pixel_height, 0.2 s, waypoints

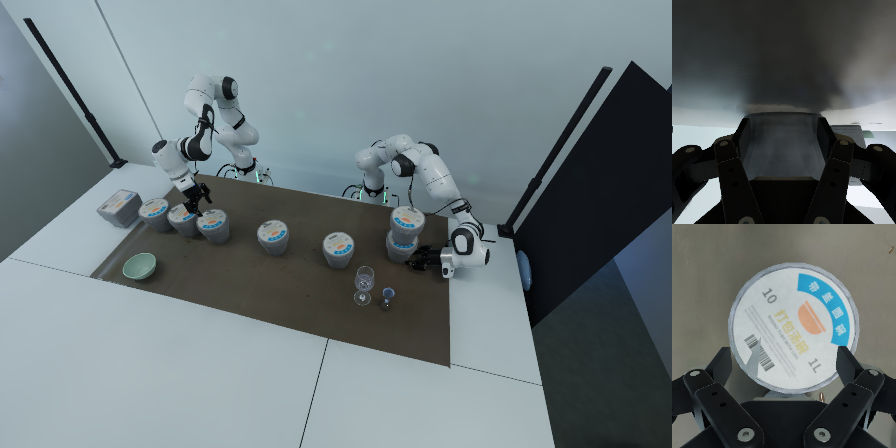R -606 987 997, 26 97 -6, -22 0 -98, 88. L 346 1153 844, -76 52 38, -45 0 -89, 64. Camera 1171, 0 74 68, 100 0 0

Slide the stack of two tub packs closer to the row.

R211206197501502503500 L403253023500501499499
